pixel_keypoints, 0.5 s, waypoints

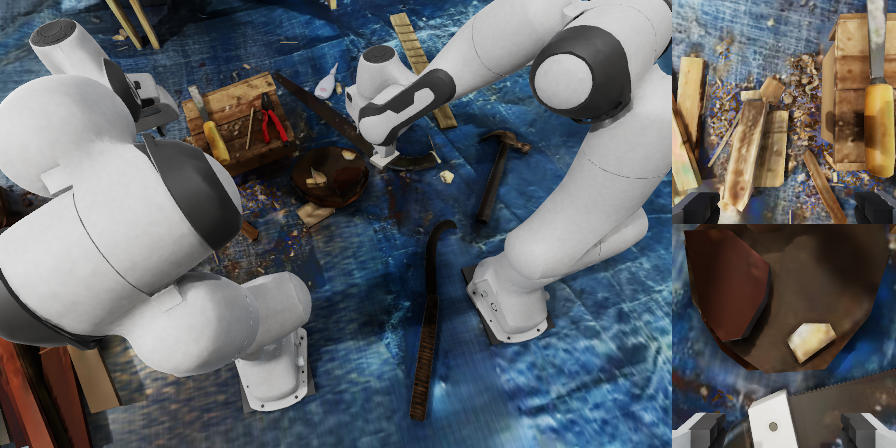R 91 -234 1031, 0 45 89, -48 -78 39, 63. L -432 -192 818, -2 35 94, 91 -38 16, 75. Camera 970, 0 -40 -92

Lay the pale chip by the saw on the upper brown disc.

R618359492604417497607385494 L278319500329360501284384499
